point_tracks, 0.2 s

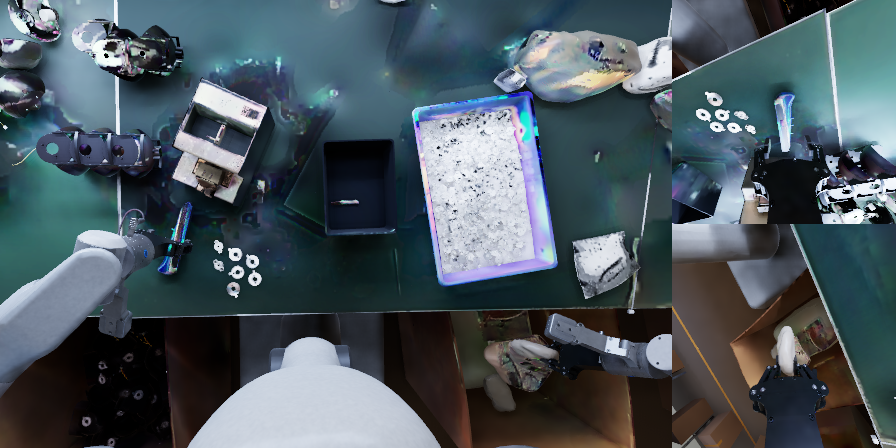R 457 280 880, -37 24 90, 36 -85 37, 20. L -326 31 792, -4 -10 99, -96 -28 -7, 64. Camera 877, 6 1 -100
0: (602.4, 357.3, 0.772)
1: (547.6, 363.5, 0.872)
2: (550.8, 345.3, 0.887)
10: (140.3, 250.1, 0.673)
11: (145.9, 234.1, 0.789)
12: (188.6, 246.2, 0.795)

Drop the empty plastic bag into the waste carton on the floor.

0: (597.7, 357.7, 0.825)
1: (551.9, 359.5, 0.933)
2: (553.5, 351.0, 0.940)
10: (140.9, 250.5, 0.676)
11: (146.1, 234.6, 0.792)
12: (188.1, 246.6, 0.798)
